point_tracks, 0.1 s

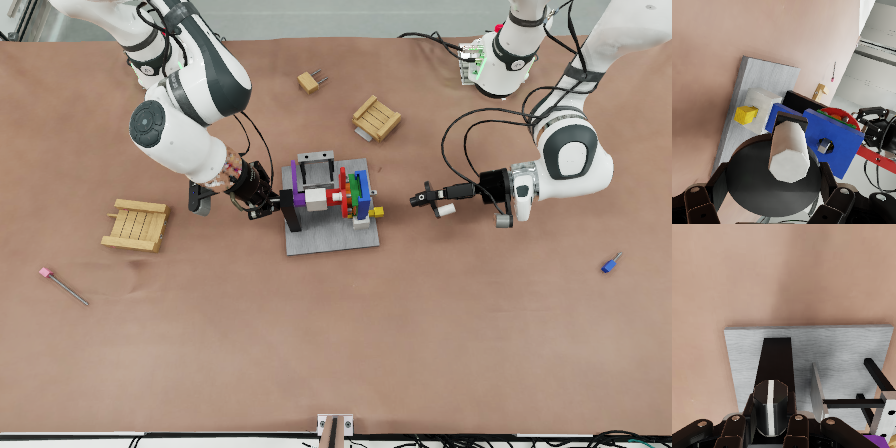R -145 -51 831, 36 28 89, -10 -93 34, 27. L 225 -66 853, -92 12 37, -36 6 -93, 76. Camera 932, -2 -34 -94
0: (243.4, 182.4, 0.725)
1: (274.2, 211.5, 0.823)
2: (273.3, 193.2, 0.839)
10: (483.6, 188.4, 0.809)
11: (427.4, 196.0, 0.808)
12: (432.1, 196.7, 0.898)

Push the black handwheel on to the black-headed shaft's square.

0: (243.4, 182.4, 0.725)
1: (274.0, 206.2, 0.828)
2: (273.7, 198.4, 0.835)
10: (473.9, 191.7, 0.827)
11: (421.6, 192.9, 0.821)
12: (420.3, 195.3, 0.876)
